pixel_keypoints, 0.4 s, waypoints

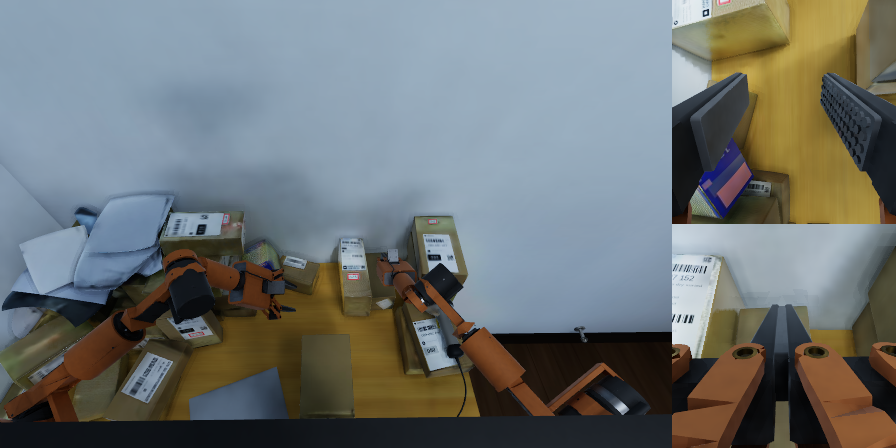R 146 101 974, -6 -17 98, 100 -2 6, 0. L -111 181 781, 42 36 83, 1 92 -40, 48. Base. Camera 936, 0 -66 -75

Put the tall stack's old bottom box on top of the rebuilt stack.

R557570525543545517550544518 L425596500454633498456588502 B500500500
